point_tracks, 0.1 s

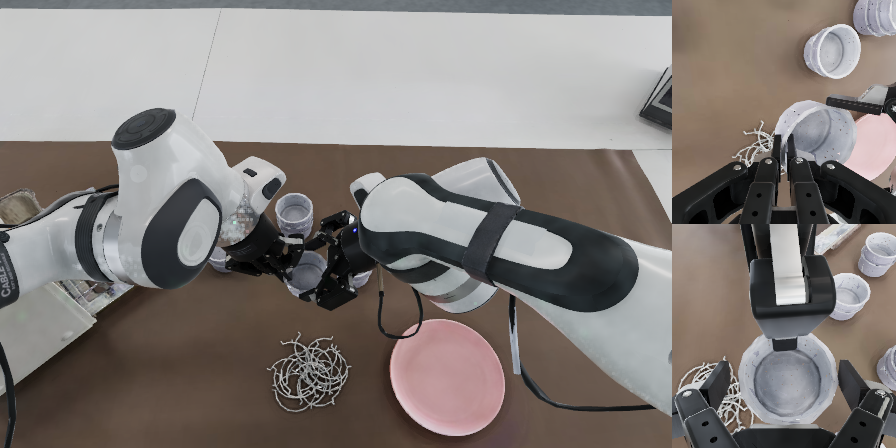R -52 80 700, -72 38 58, 2 -82 57, 88. L -84 81 701, 31 52 80, 95 -24 -22, 8. Camera 792, 2 -56 -83
0: (359.8, 247.3, 0.630)
1: (302.1, 304.0, 0.669)
2: (306.4, 244.8, 0.731)
10: (249.9, 237.2, 0.606)
11: (292.6, 271.7, 0.698)
12: (277.0, 275.3, 0.704)

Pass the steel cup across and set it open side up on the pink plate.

0: (356.7, 246.6, 0.635)
1: (300.5, 290.8, 0.685)
2: (303.3, 254.7, 0.723)
10: (249.6, 236.9, 0.606)
11: (290.2, 271.8, 0.699)
12: (278.9, 274.4, 0.704)
